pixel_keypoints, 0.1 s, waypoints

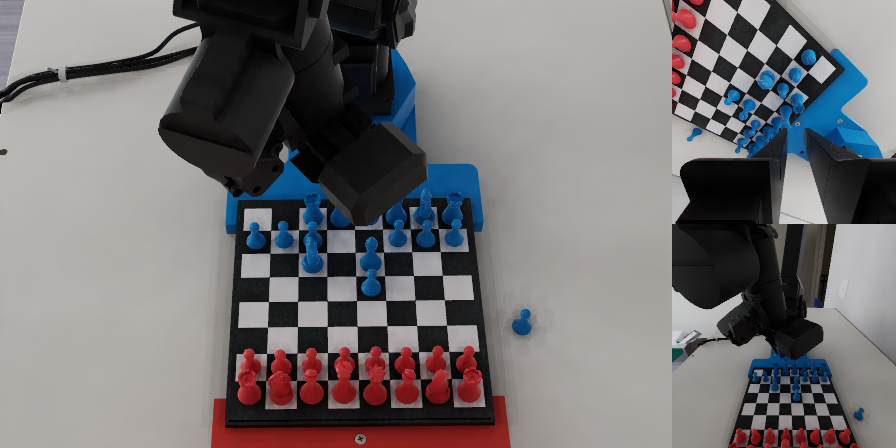R -8 -43 743, 16 49 86, -61 -63 47, 16. Camera 659, 0 -58 -81

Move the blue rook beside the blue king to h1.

R430284515489455510462401514
